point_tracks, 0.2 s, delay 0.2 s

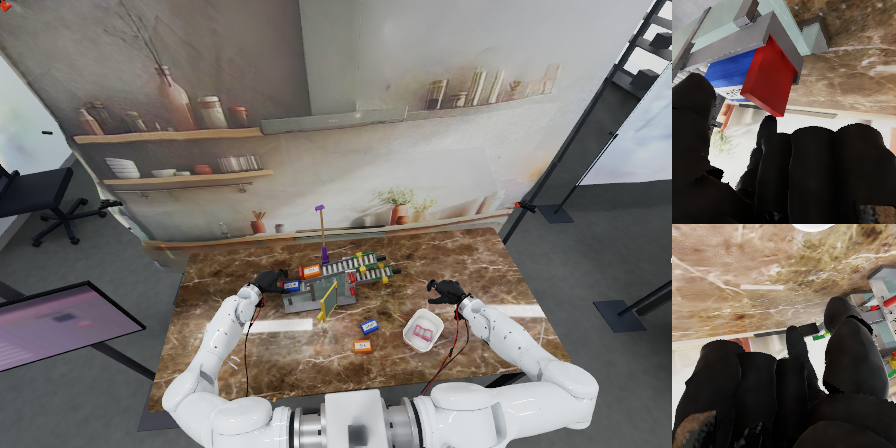R 376 285 1192, -80 32 51, -12 75 -65, 33, tips 5 -120 209, 13 -165 193, -24 -127 100, -12 -129 91, 9 -120 82. L -218 256 1257, 73 38 57, -13 -74 66, 53, tips -40 110 206, -24 173 201, -28 125 101, -16 122 93, 2 118 86. Camera 1237, -2 -66 -75
0: (460.9, 289.3, 1.131)
1: (429.8, 289.5, 1.209)
2: (431.0, 301.5, 1.175)
3: (0.005, -0.120, 0.209)
4: (0.013, -0.165, 0.193)
5: (-0.024, -0.127, 0.100)
6: (-0.012, -0.129, 0.091)
7: (0.009, -0.120, 0.082)
10: (259.2, 276.9, 1.188)
11: (284.0, 277.3, 1.281)
12: (284.2, 292.7, 1.233)
13: (-0.040, 0.110, 0.206)
14: (-0.024, 0.173, 0.201)
15: (-0.028, 0.125, 0.101)
16: (-0.016, 0.122, 0.093)
17: (0.002, 0.118, 0.086)

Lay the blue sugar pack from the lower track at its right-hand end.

0: (460.9, 289.2, 1.131)
1: (429.8, 289.1, 1.211)
2: (431.0, 301.9, 1.174)
10: (261.0, 279.4, 1.207)
11: (285.3, 279.7, 1.300)
12: (285.6, 294.7, 1.252)
